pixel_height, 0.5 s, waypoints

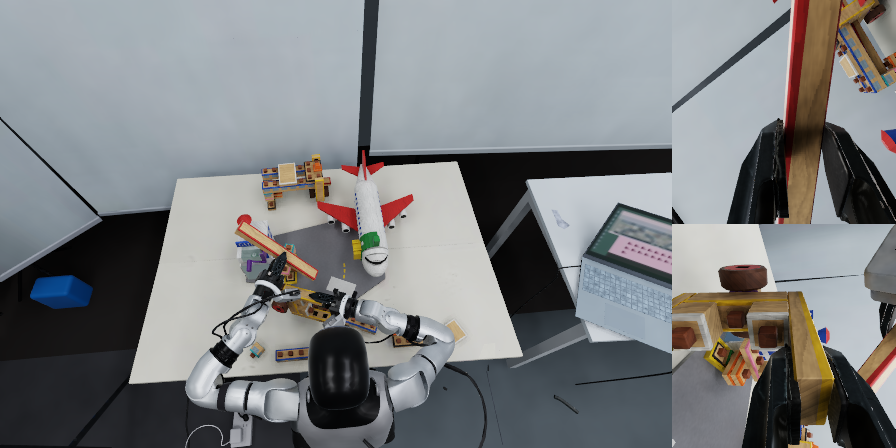R -86 956 342, -93 19 32, -14 -97 19, 16. L -169 858 424, 30 9 95, -55 83 10, 22. Camera 1153, -2 85 52, 100 2 0

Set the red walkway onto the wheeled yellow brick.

R322283202456551492485 L281257294500500500485
